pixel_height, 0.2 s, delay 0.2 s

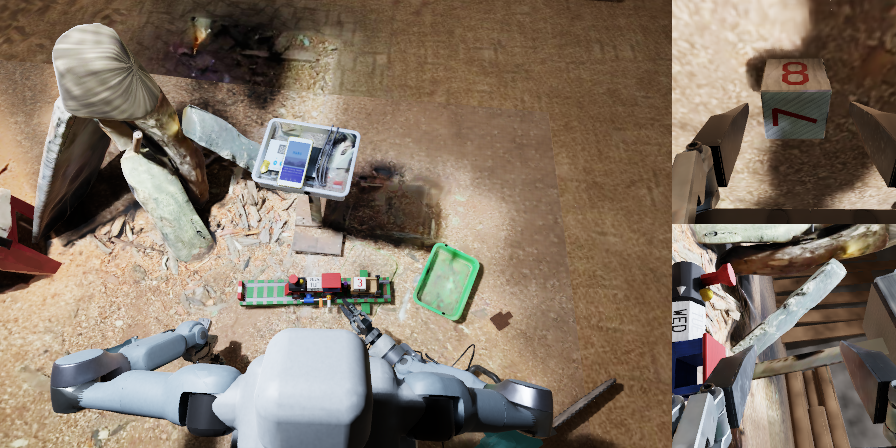R 23 1281 263, -69 0 73, 13 -98 12, 57. L -453 1516 75, -1 96 -28, 99 -2 -10, 65. Camera 1568, 0 92 40, 100 0 0

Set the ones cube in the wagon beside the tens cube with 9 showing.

R343304287500500500501 L214371035500500500501
